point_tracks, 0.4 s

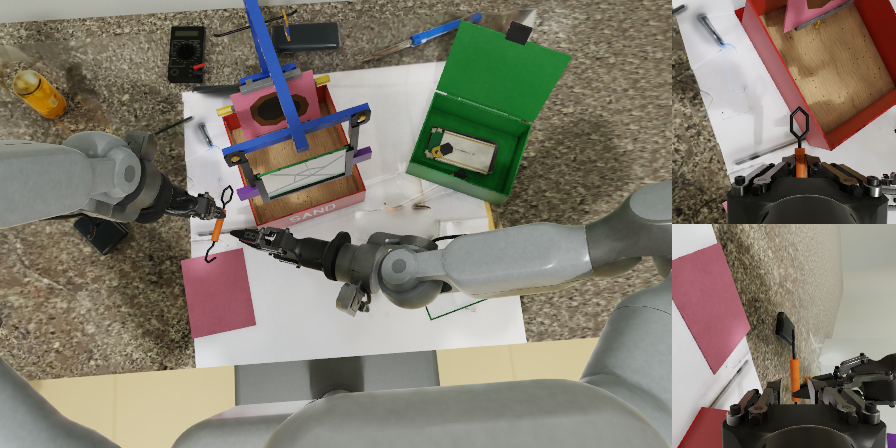R -162 22 941, -90 -18 40, -32 -35 -88, 31. L -202 -15 962, 35 16 92, 92 10 -37, 11. Camera 1044, 0 -24 -97
0: (302.4, 251.0, 0.893)
1: (247.7, 241.8, 0.964)
2: (233.5, 231.7, 0.918)
10: (177.2, 201.7, 0.851)
11: (227.4, 216.0, 0.956)
12: (212.1, 214.3, 0.968)

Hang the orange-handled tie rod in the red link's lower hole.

0: (296.7, 253.7, 0.896)
1: (242.3, 243.9, 0.966)
2: (227.9, 234.7, 0.920)
10: (177.1, 201.7, 0.851)
11: (224.6, 215.6, 0.958)
12: (214.9, 214.6, 0.965)
